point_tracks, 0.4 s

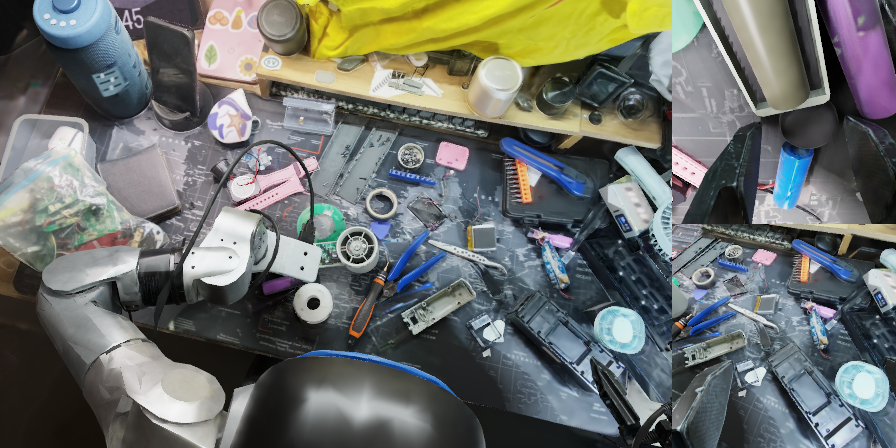R 311 138 516, -17 -62 76, 98 -14 10, 82. L -111 55 734, 0 25 97, -22 94 -24, 43. Camera 737, 0 -26 -96
0: (726.6, 474.5, 0.425)
1: (591.2, 366.3, 0.511)
2: (682.3, 349.2, 0.521)
10: (246.2, 244.3, 0.618)
11: (254.6, 282.2, 0.726)
12: (265.7, 241.0, 0.742)

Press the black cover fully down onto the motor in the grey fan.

0: (726.6, 474.5, 0.425)
1: (591.2, 366.3, 0.511)
2: (682.4, 349.1, 0.521)
10: (246.0, 246.1, 0.620)
11: (254.0, 284.0, 0.728)
12: (264.9, 243.5, 0.744)
